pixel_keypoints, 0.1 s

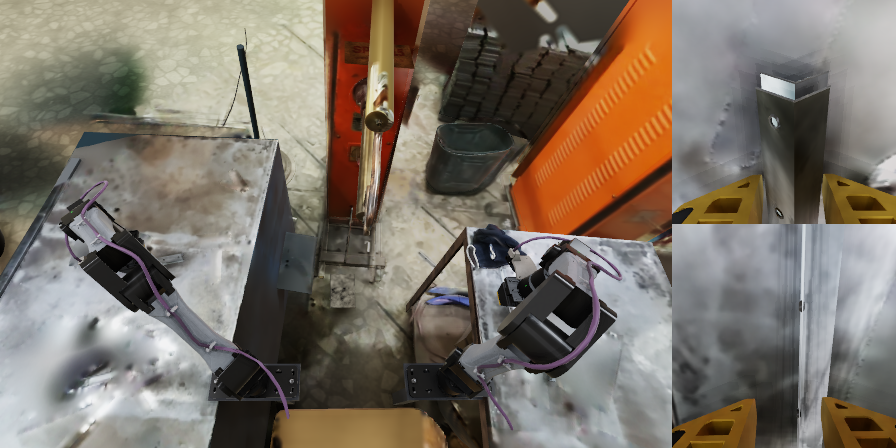R 449 194 897, -7 46 88, 100 3 6, 29. L -545 107 974, 1 50 86, -19 -85 50, 26. Camera 921, 1 -49 -87

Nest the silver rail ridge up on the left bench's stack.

R698591520666614517681614515 L281530502305554496305563509
